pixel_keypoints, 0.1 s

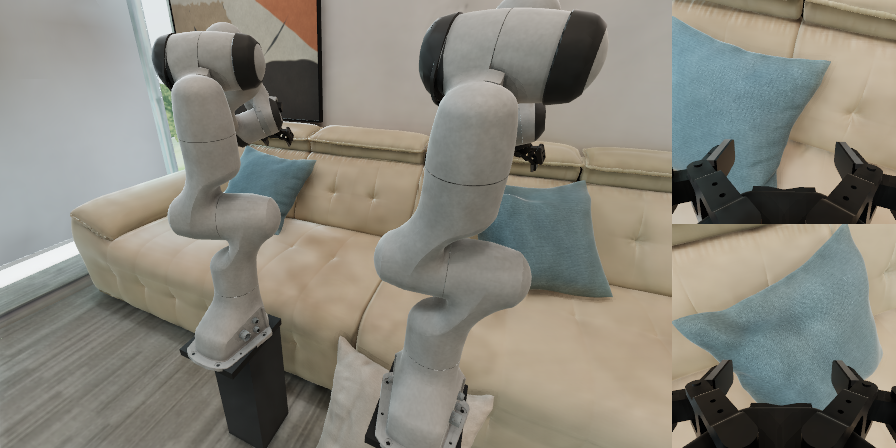R 555 -179 990, 44 51 74, 71 30 -63, 85. L -235 -328 1315, 11 33 94, 99 6 -14, 85. Camera 659, 0 -90 -44

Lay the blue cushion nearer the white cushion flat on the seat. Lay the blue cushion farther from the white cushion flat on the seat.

R682370520662407518699415526 L436355527457380524434379527
